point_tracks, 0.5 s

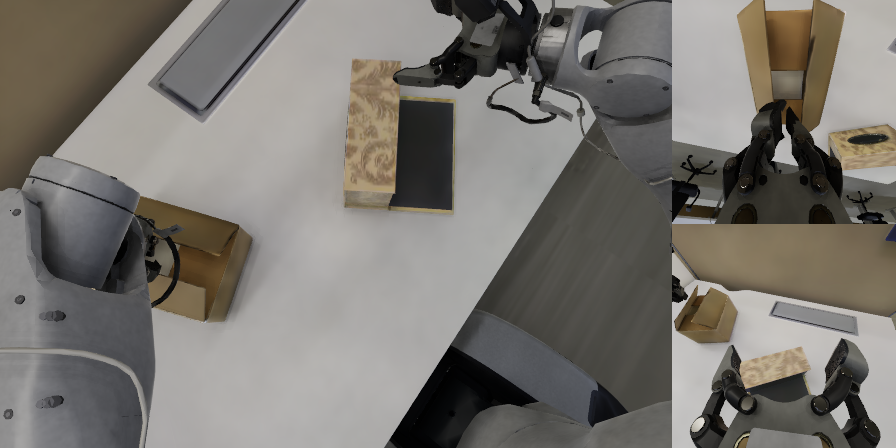R 87 -234 520, -90 -26 35, 34 -93 17, 121. L -257 41 569, -21 14 97, 28 -94 20, 0. Camera 771, 1 -20 -98
0: (510.8, 42.7, 0.478)
1: (389.7, 81.7, 0.508)
2: (425.3, -16.8, 0.532)
10: (116.5, 246.8, 0.453)
11: (145.5, 248.1, 0.571)
12: (139.9, 262.4, 0.567)

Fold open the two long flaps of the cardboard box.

10: (135.3, 250.0, 0.489)
11: (153.3, 248.2, 0.605)
12: (148.0, 261.7, 0.601)
